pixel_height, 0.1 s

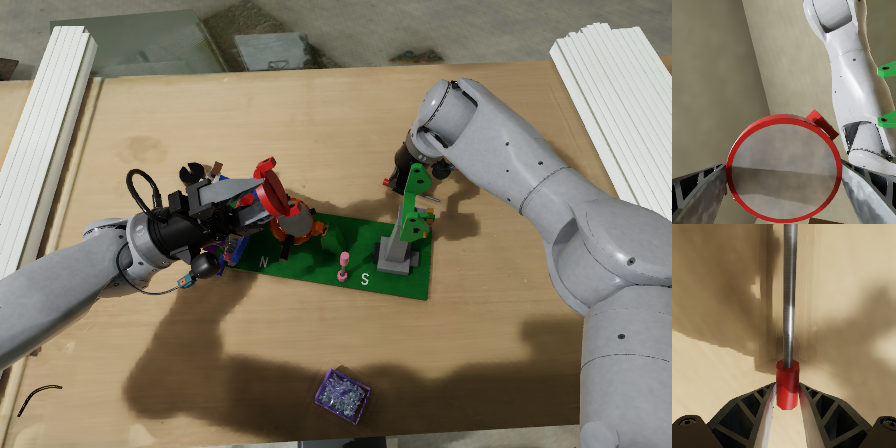R 120 724 475, -28 96 10, -37 0 -93, 13. L -83 429 271, 90 -40 20, 35 91 21, 65. Camera 757, 0 89 46, 100 0 0

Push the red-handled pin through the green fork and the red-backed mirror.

R395172064501500500487 L270188328500500500459
